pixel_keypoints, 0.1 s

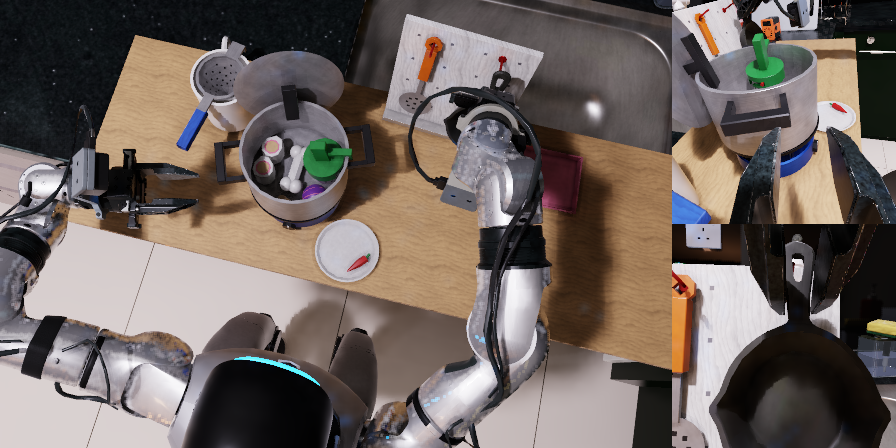R 200 -162 733, 26 -54 80, 95 28 -13, 17. L -183 -44 725, 100 -1 1, 2 98 -18, 29. Camera 848, 0 -25 -97

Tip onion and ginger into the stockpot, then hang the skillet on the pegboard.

R650364495646303494662308497 L259449500354479500355417501
